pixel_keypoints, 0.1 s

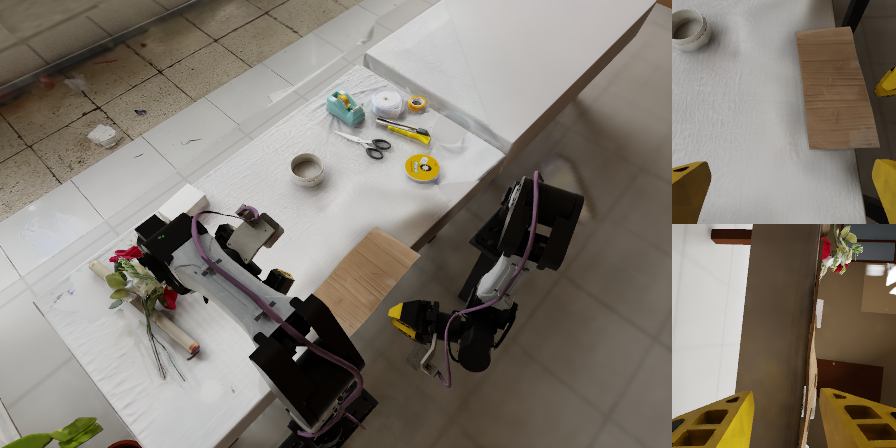R 125 196 969, -94 -13 30, -20 -52 -83, 38. L -123 64 807, 50 -4 86, 72 58 -39, 94. Camera 915, 0 -54 -84

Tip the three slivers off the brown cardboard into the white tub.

R616651493558636486559620492 L380567499452585500409526499
